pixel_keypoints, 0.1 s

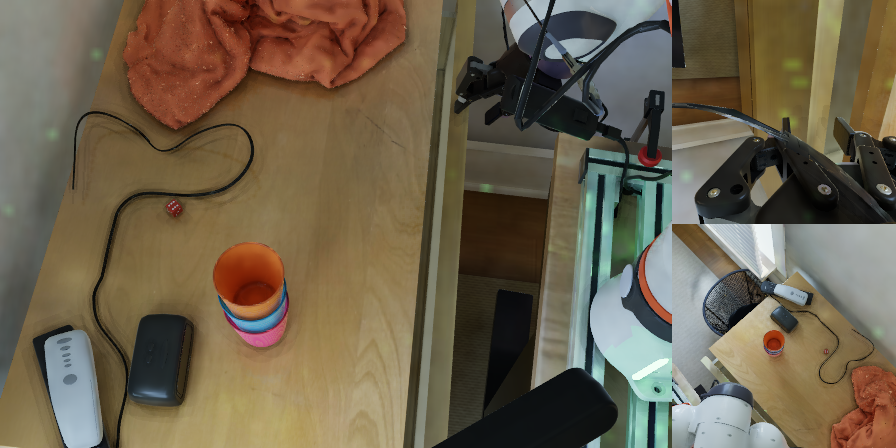R 203 -165 1188, -42 34 84, -90 -27 -34, 50. Camera 967, 0 -44 -90

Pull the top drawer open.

R675277527652352527600320521
